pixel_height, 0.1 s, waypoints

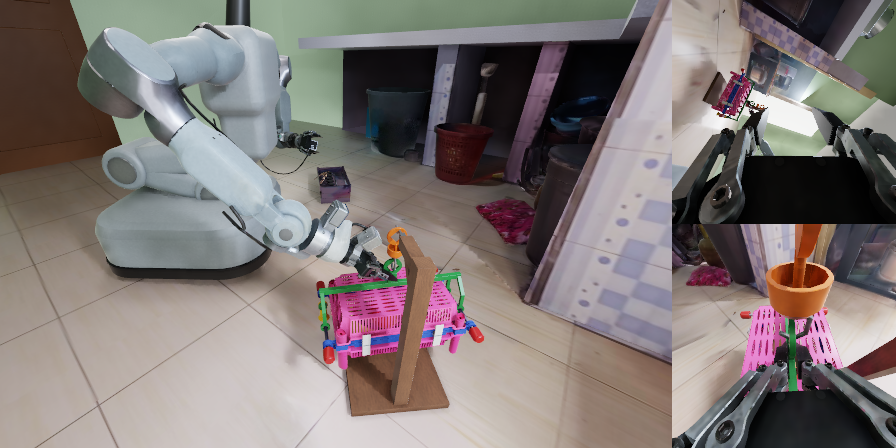R 140 459 546, 81 58 10, 13 -1 -99, 9. L -70 312 1235, 68 -9 -73, 26 -90 34, 61. Camera 712, 0 49 87, 100 0 0

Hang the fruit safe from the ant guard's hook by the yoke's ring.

R393282241500500501491 L320145399500500500501
